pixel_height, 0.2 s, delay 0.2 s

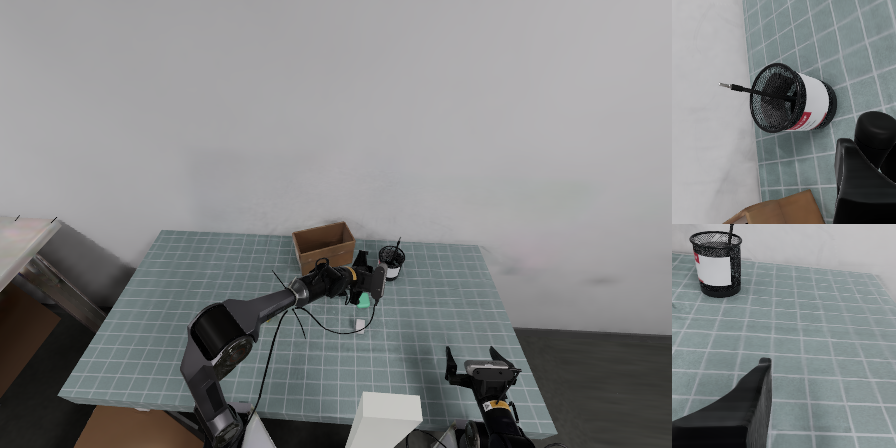R 356 753 284, 6 32 95, 99 -10 -3, 100. L 120 723 486, 56 66 50, -16 68 -71, 18. Camera 896, 2 72 69, 100 -3 0

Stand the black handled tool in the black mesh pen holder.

R471352143 L396244239480458408482
